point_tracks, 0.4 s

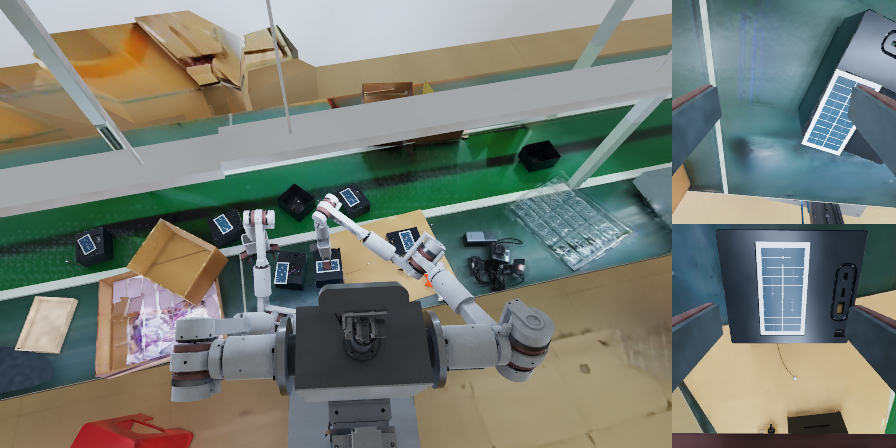R -32 134 1400, 6 48 87, -9 -87 49, 78. L -283 141 1407, -2 51 86, 96 -22 15, 78. Camera 1423, -2 -50 -86
0: (324.9, 245.3, 1.295)
1: (328.6, 270.6, 1.376)
2: (326.7, 247.3, 1.424)
10: (257.8, 246.4, 1.303)
11: (275.6, 257.3, 1.414)
12: (250.4, 263.4, 1.399)

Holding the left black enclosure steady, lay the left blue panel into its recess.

10: (276.7, 254.0, 1.300)
11: (294.0, 268.0, 1.401)
12: (268.8, 266.8, 1.405)
